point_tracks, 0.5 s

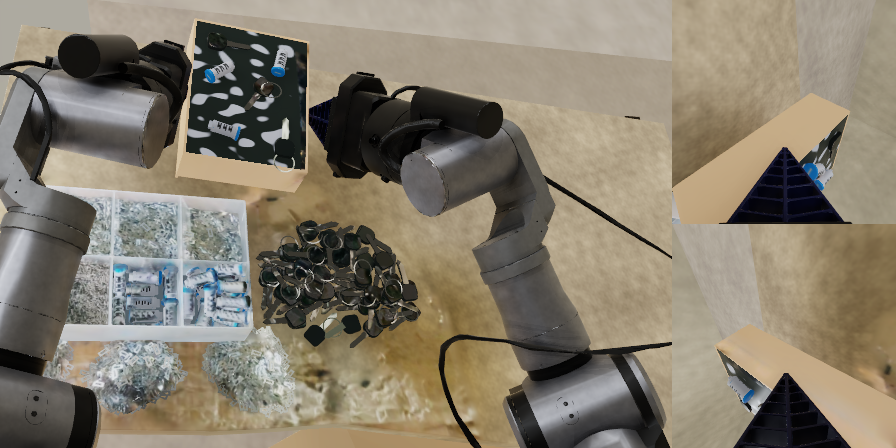R -32 -139 967, -52 -30 80, -17 95 24, 0. L -186 -160 919, 5 -26 96, 28 -92 -27, 0. Camera 870, 34 -40 -85
0: (362.4, 133.7, 0.871)
1: (312.0, 106.8, 0.965)
2: (309.5, 122.4, 0.970)
10: (154.0, 102.0, 0.803)
11: (183.8, 83.0, 0.916)
12: (180.1, 99.0, 0.921)

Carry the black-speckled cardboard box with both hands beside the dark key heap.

0: (426.0, 142.6, 0.860)
1: (366.8, 112.1, 0.950)
2: (363.7, 127.8, 0.956)
10: (235.2, 109.3, 0.798)
11: (265.8, 92.1, 0.911)
12: (260.2, 107.7, 0.916)
